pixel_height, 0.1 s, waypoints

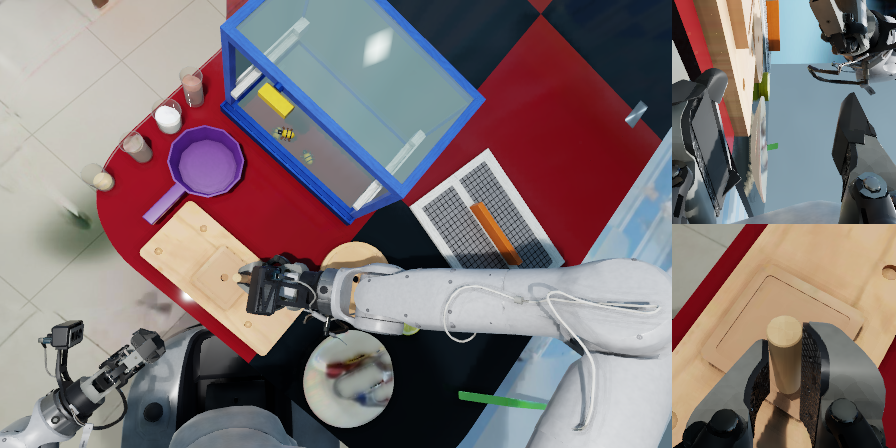R 9 754 -17, -86 50 12, 15 3 99, 14. L -141 788 -126, 77 -1 63, 0 -100 -1, 46. Camera 846, 22 97 11, 97 -22 0

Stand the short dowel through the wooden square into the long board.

R223278079500497500486 L152343058499499500501
